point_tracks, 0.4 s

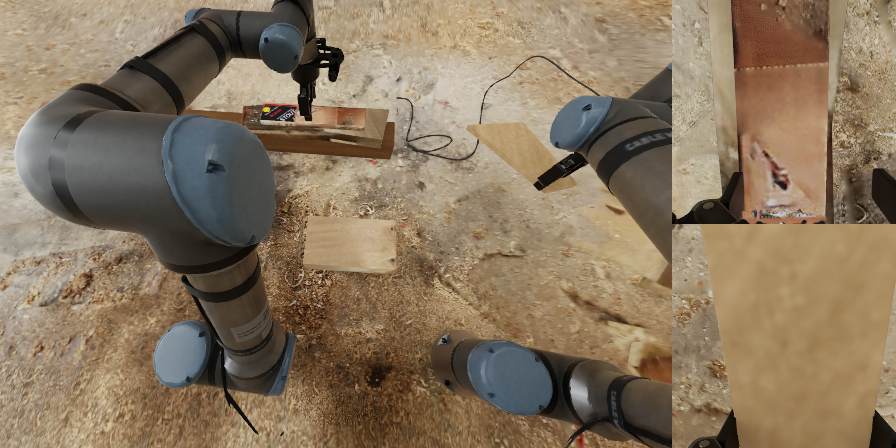R 534 -110 640, 2 37 93, 88 -44 15, 83. L -76 -346 772, 3 37 93, -10 92 -37, 87. Camera 769, -2 -37 -93
0: (593.4, 149.3, 0.528)
1: (534.0, 188.6, 0.632)
2: (565.1, 171.4, 0.648)
10: (305.4, 72.6, 0.660)
11: (308.4, 123.1, 0.752)
12: (313.2, 96.0, 0.791)

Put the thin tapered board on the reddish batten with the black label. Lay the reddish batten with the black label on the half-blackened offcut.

0: (593.6, 149.3, 0.528)
1: (540.2, 185.2, 0.635)
2: (559.2, 174.7, 0.645)
10: (303.8, 70.7, 0.643)
11: (307.0, 122.7, 0.735)
12: (312.1, 94.9, 0.774)
